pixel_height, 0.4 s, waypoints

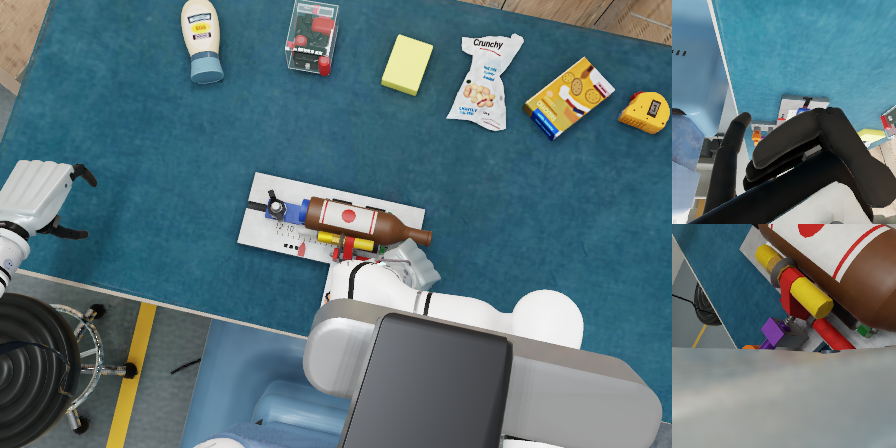R 60 1031 112, -67 74 3, 67 58 46, 0, tips -28 93 128, -33 108 127, -30 80 72, -46 83 67, -64 89 60. L -382 935 210, 57 82 -5, 9 0 100, 70, tips 36 60 138, 39 143 136, 32 81 71, 49 85 65, 65 90 57. Camera 1125, 0 98 19, 100 0 0

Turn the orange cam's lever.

R359294062480524510500i500500500 L086209189500500500506t500501500i500499500r500500500
